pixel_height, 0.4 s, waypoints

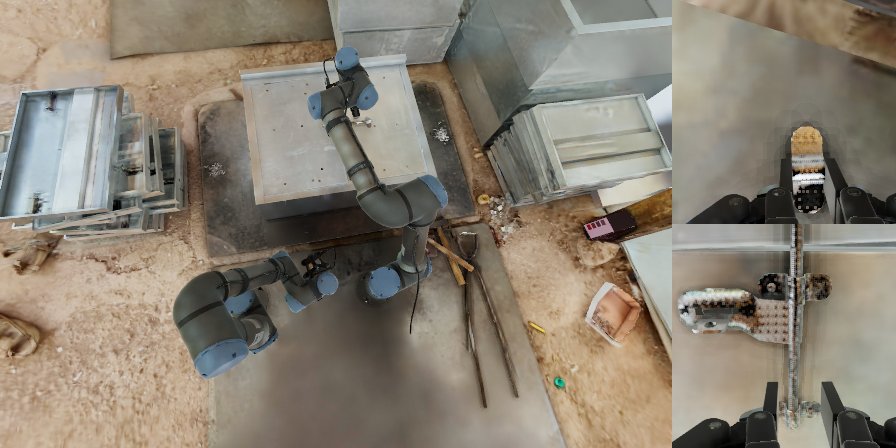R 135 1024 818, 19 98 10, -19 -6 98, 27. L -28 1344 217, -20 93 32, 86 1 51, 21. Camera 1374, 5 95 31, 100 -5 0

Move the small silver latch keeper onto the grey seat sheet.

R355113350500500500499 L314269028500500500484
